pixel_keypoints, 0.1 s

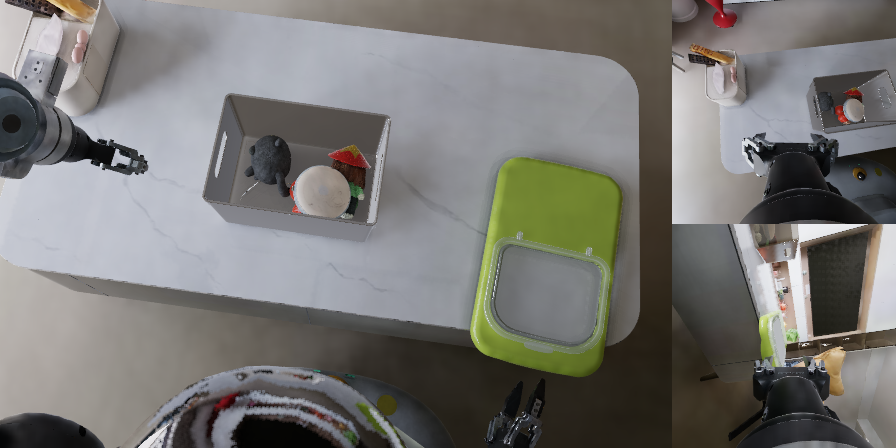R 309 256 984, 45 -82 36, 19 -30 -93, 70. L -330 -98 926, 10 5 99, 95 28 -11, 103. Camera 1078, 0 -30 -96

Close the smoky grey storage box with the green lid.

R664846528678744524702740520 L230379497311417498233383497
